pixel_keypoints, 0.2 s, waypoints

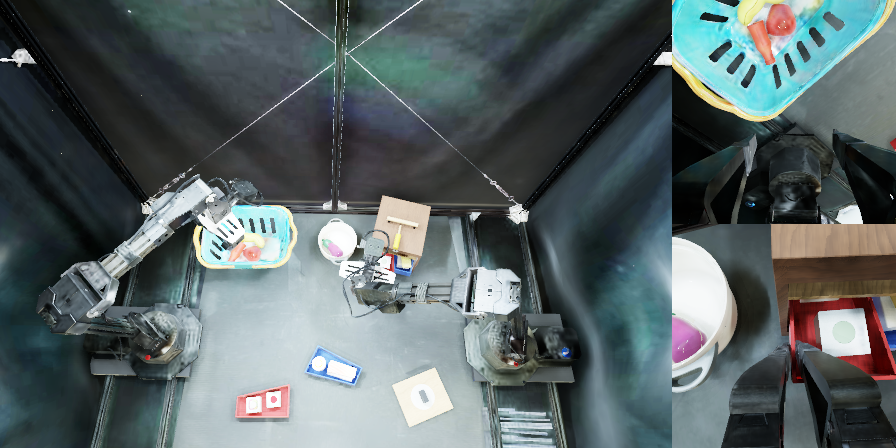R 99 114 1273, 15 -29 95, 97 24 -8, 2. L -287 39 1084, -3 45 89, 74 61 -28, 62. Camera 1252, 2 -43 -90

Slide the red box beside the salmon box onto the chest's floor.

R530577509532552508536554508 L376490500396537501377509499
